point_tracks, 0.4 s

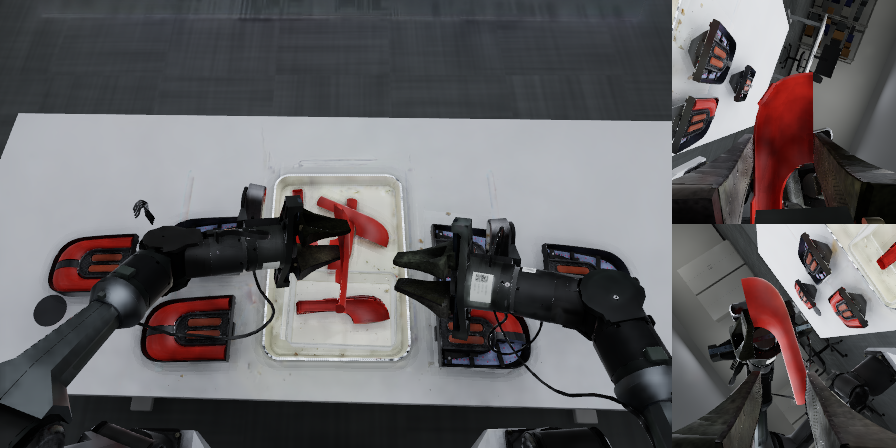R 88 61 604, -89 -11 44, 12 88 46, 32. L 0 22 660, 94 -8 33, 18 -70 -69, 44. Camera 856, -2 -43 -90
0: (505.8, 288.3, 0.551)
1: (404.8, 255.0, 0.592)
2: (407.0, 289.3, 0.616)
10: (248.7, 248.3, 0.621)
11: (340.1, 223.4, 0.638)
12: (331.9, 254.9, 0.682)

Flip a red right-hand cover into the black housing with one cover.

0: (488.7, 278.1, 0.556)
1: (386.1, 250.8, 0.580)
2: (388.6, 284.1, 0.608)
10: (244.5, 244.0, 0.617)
11: (336.1, 221.4, 0.634)
12: (332.4, 250.4, 0.664)
